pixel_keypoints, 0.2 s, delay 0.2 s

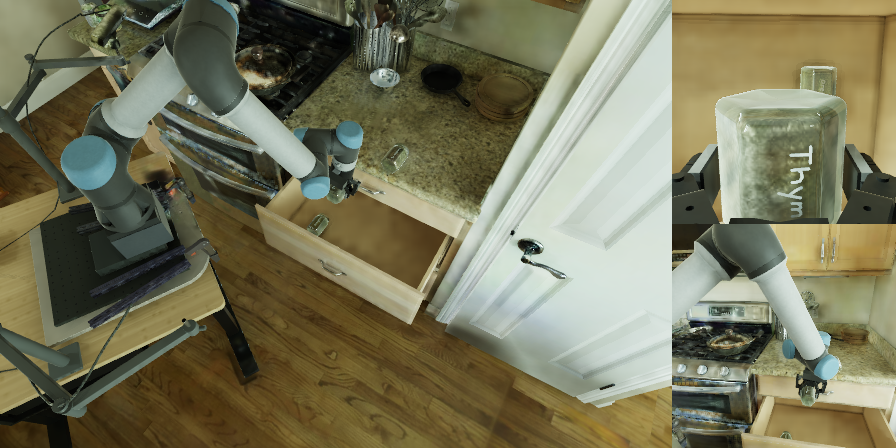R 7 -117 1345, -11 47 87, -84 -52 17, 62. Camera 1017, -1 -53 -84

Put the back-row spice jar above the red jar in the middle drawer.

R509466617506492614497482605
